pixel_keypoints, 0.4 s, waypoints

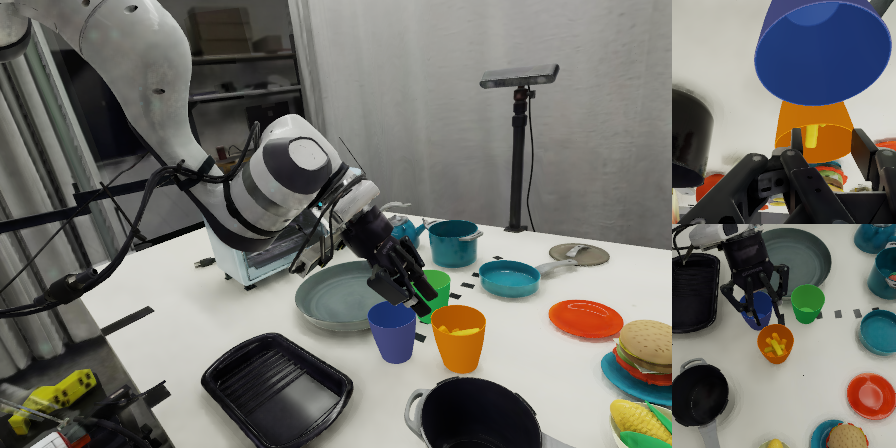R 136 118 548, 64 76 0, 44 -37 82, 42. Camera 414, -16 -93 -32

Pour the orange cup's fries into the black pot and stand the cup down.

R537524497583633493593598500
